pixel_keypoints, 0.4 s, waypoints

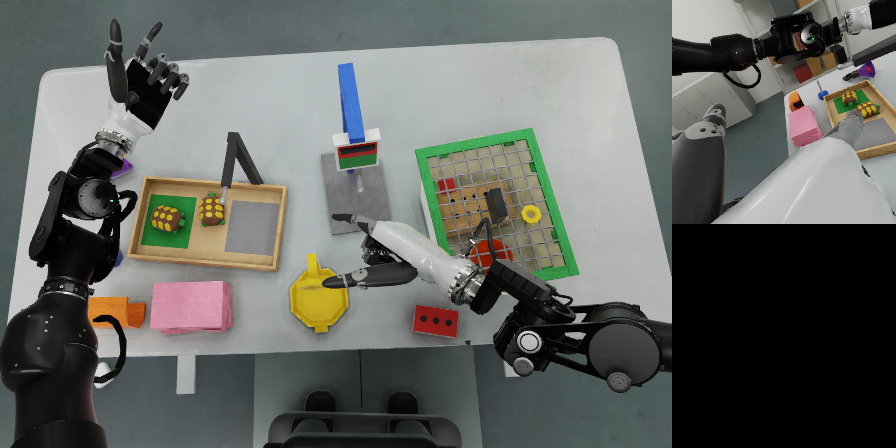R 3 56 706, -94 20 26, 4 -72 70, 95, tips 63 63 225, 69 180 210, 11 109 168, -6 123 161, -22 138 155. L -256 -273 761, 49 -77 -42, 19 -38 91, 94, tips -70 60 227, -75 178 213, -16 105 170, 1 120 164, 17 134 159. Camera 869, -5 -29 -96

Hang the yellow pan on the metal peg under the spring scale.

R583560619
